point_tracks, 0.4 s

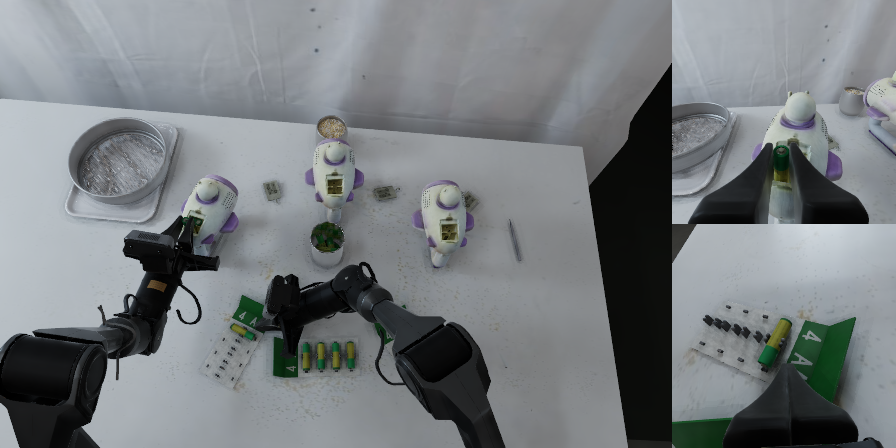R -141 196 1010, -77 40 49, -1 -79 62, 0. L -275 1 952, 15 -77 61, 99 15 -5, 13. Camera 1003, 2 -46 -89
0: (309.6, 305.8, 0.951)
1: (262.6, 330.4, 1.004)
2: (263.4, 321.0, 1.016)
10: (161.0, 280.3, 0.878)
11: (193.3, 226.2, 0.951)
12: (175.8, 223.4, 0.953)

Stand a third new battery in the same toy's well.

0: (308.7, 307.2, 0.953)
1: (262.4, 331.9, 1.007)
2: (263.3, 322.5, 1.020)
10: (161.5, 281.3, 0.881)
11: (190.6, 227.4, 0.956)
12: (180.0, 225.7, 0.957)
